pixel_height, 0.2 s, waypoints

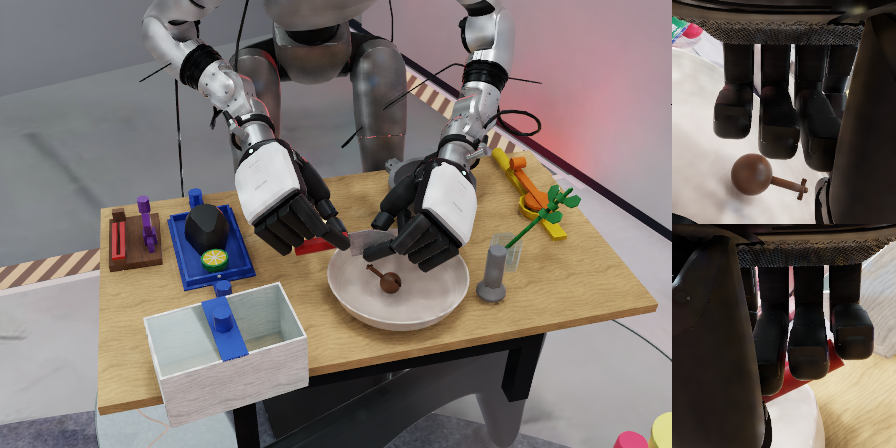R 8 615 751, 76 63 -14, 1 -23 -97, 17, tips 5 97 210, -9 159 199, -14 78 131, -32 79 122, -51 87 115. L 47 636 750, -95 31 -8, -1 23 97, 12, tips -58 -102 196, -69 -157 185, -50 -79 119, -66 -78 108, -83 -83 96. Camera 874, 0 62 79, 100 0 0

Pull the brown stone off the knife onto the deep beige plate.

R341240259500500501483t500498500i500499500 L372255234501500500499
